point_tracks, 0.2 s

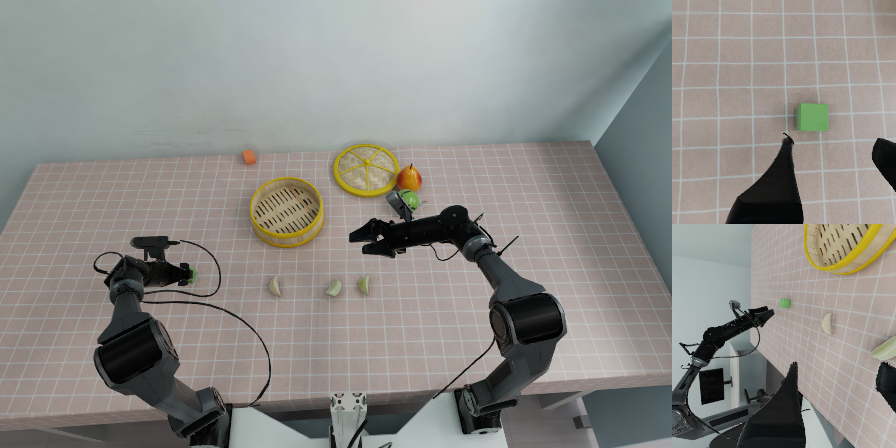R 60 43 940, -87 20 46, 49 42 76, 67. L -412 126 1042, 5 11 99, 100 0 -5, 68. Camera 1023, -2 -56 -83
0: (411.4, 233.2, 0.885)
1: (353.1, 235.3, 0.907)
2: (370.0, 249.8, 0.973)
10: (151.3, 274.0, 0.923)
11: (191.8, 273.6, 1.040)
12: (158.1, 273.2, 1.045)

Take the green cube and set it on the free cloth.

0: (411.4, 233.2, 0.885)
1: (353.0, 235.2, 0.906)
2: (370.0, 249.8, 0.973)
10: (149.2, 272.9, 0.916)
11: (190.0, 271.7, 1.033)
12: (155.9, 271.5, 1.037)
